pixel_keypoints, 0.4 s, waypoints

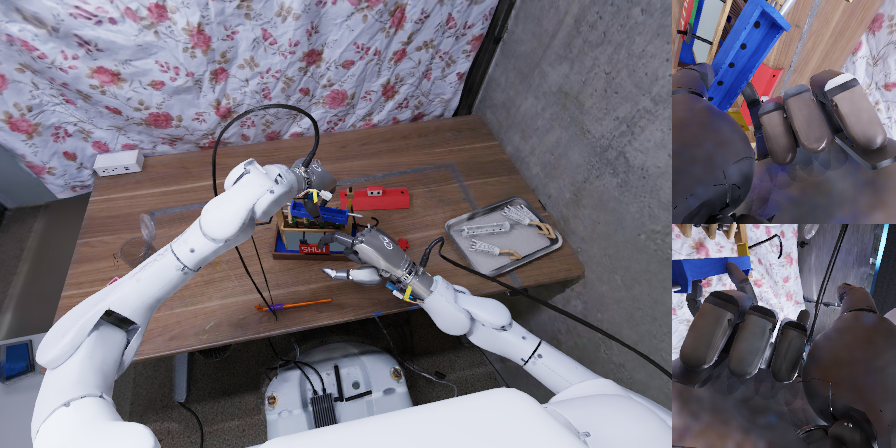R -23 72 701, -92 13 37, 15 99 2, 36, tips -47 -133 237, -47 -181 242, -20 -140 138, -1 -141 133, 16 -150 128. L -41 -30 810, -24 51 82, 21 -80 56, 27, tips -85 143 213, -84 185 218, -43 153 124, -25 150 119, -9 162 112. Camera 878, 0 -57 -83

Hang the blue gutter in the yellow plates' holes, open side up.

R544542500487533500491568500t500501500i500500500m500500500r500500500 L494435517485475506483484525
